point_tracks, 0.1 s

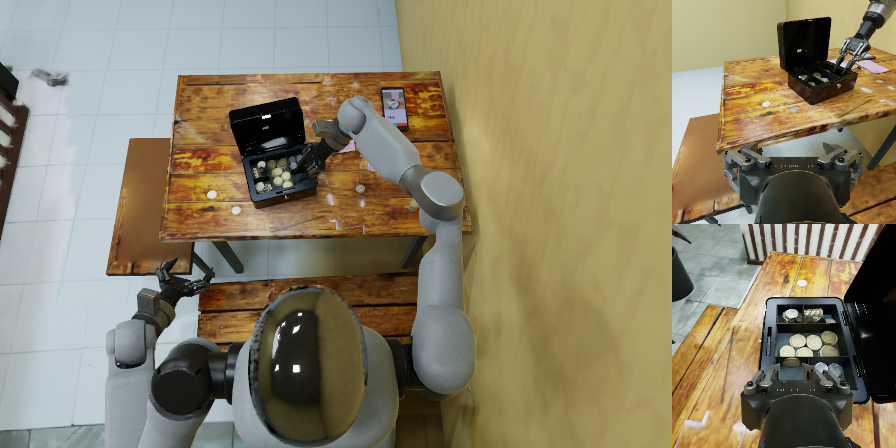R -117 -152 1321, -59 45 67, -28 -89 36, 36. L -388 106 1168, 19 -53 83, 97 24 -6, 102. Camera 1238, 1 -37 -93
0: (320.2, 153.6, 1.240)
1: (300.8, 182.9, 1.311)
2: (296.5, 167.8, 1.331)
10: (173.4, 291.3, 1.068)
11: (216.3, 268.0, 1.164)
12: (174.5, 257.1, 1.171)

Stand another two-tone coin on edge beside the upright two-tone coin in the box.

0: (319.8, 148.6, 1.210)
1: (304.3, 178.8, 1.291)
2: (298.6, 163.3, 1.308)
